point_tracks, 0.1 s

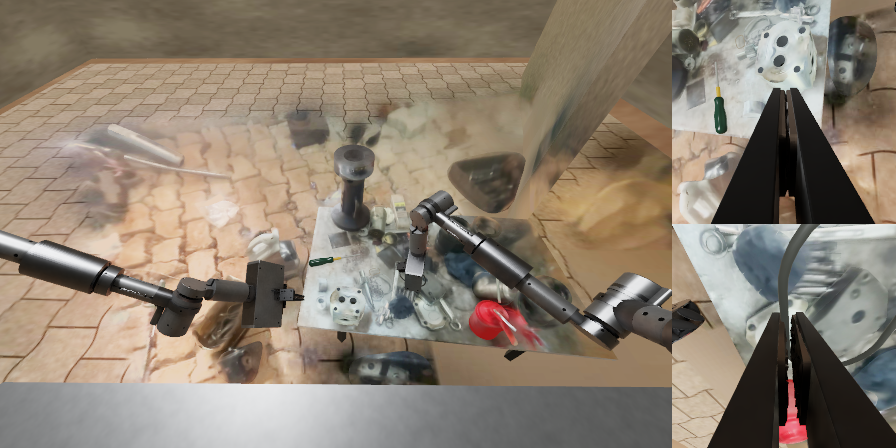R 248 186 857, 17 68 71, 31 -72 62, 2. L -104 202 745, 56 28 78, 2 94 -35, 0. Base. Camera 920, 0 -67 -74
0: (416.6, 261.0, 0.771)
1: (414.5, 286.4, 0.850)
2: (415.5, 280.3, 0.863)
10: (264.1, 294.7, 0.652)
11: (297.8, 301.8, 0.742)
12: (298.0, 294.3, 0.749)
base: (0.000, 0.000, 0.000)

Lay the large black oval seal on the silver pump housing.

0: (412.4, 261.8, 0.769)
1: (410.8, 286.8, 0.848)
2: (411.5, 281.2, 0.861)
10: (264.2, 294.6, 0.652)
11: (297.8, 301.8, 0.742)
12: (298.0, 294.2, 0.749)
